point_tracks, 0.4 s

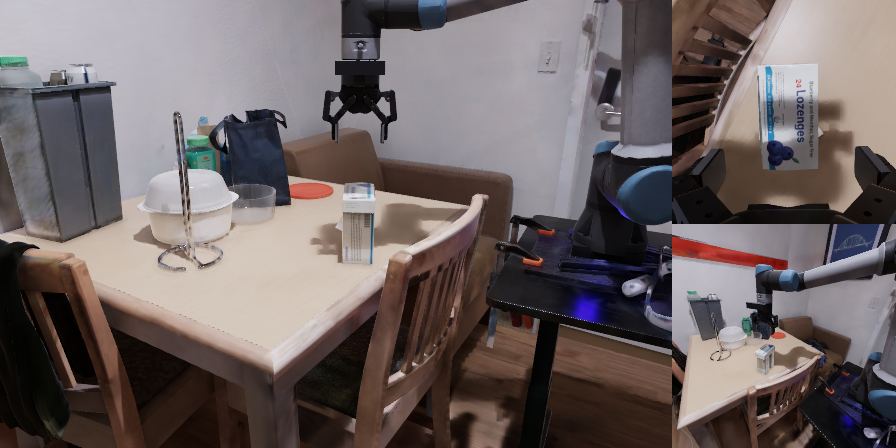R 48 -171 1042, 0 94 33, -100 -2 5, 85. Camera 446, 0 -94 -34
0: (360.3, 78.3, 1.002)
1: (385.4, 139.8, 1.039)
2: (333.7, 139.4, 1.044)

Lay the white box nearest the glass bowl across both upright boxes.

done
